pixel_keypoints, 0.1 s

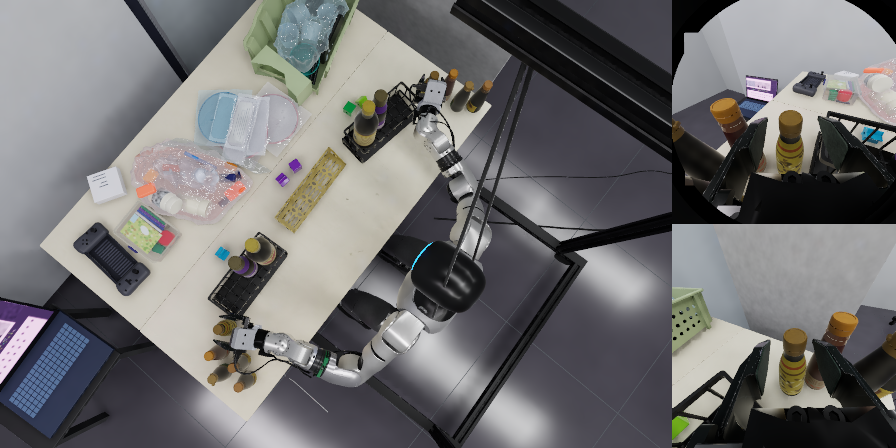R 271 -406 1357, 19 -92 35, 98 19 -3, 47. L -299 272 1250, -96 -17 22, 21 -97 14, 57. Camera 1410, 0 -16 -99

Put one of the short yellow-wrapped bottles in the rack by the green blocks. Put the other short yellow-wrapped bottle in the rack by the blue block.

R592332505584275505611283505 L423671505385631506377680505
